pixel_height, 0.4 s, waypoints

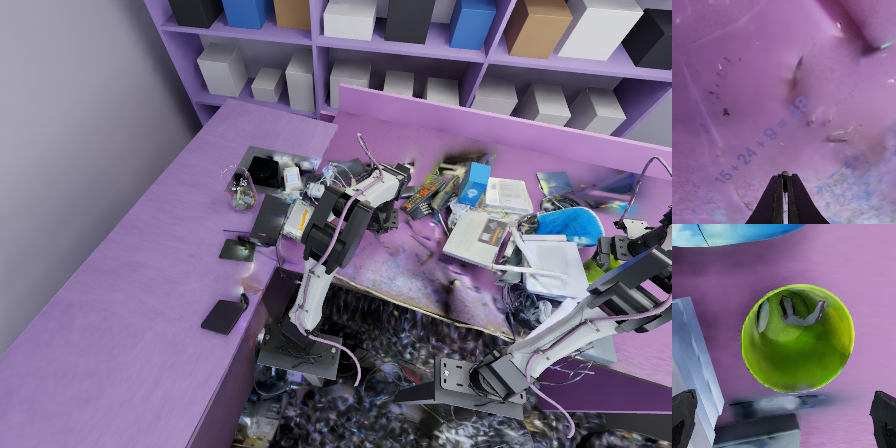R 748 723 330, 16 98 11, 96 -13 -26, 88. L 126 789 459, -1 100 -2, 99 0 -11, 2. Camera 831, 0 85 53, 100 0 0

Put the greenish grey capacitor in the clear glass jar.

R620259131502500498501 L376233038499500500498
